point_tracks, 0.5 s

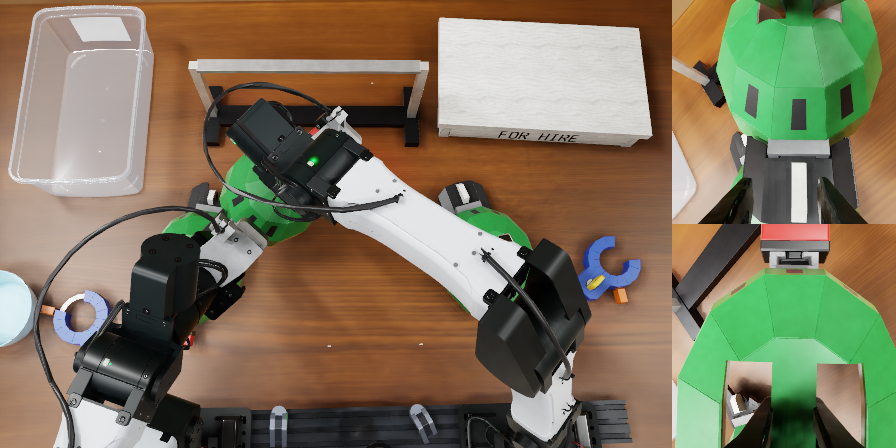R -63 -67 808, -16 -10 98, 71 68 18, 18. L -149 27 750, 20 -48 86, 72 66 20, 32. Camera 894, 0 -31 -95
0: (300.1, 178.5, 0.690)
1: (282.3, 167.4, 0.805)
2: (301.7, 186.1, 0.812)
10: (184.5, 297.8, 0.647)
11: (238.2, 257.3, 0.755)
12: (207.9, 231.3, 0.744)

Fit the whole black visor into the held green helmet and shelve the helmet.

0: (364.5, 178.7, 0.671)
1: (344.7, 171.1, 0.788)
2: (356.1, 179.8, 0.791)
10: (180.5, 309.2, 0.633)
11: (238.8, 261.8, 0.736)
12: (207.3, 234.8, 0.724)
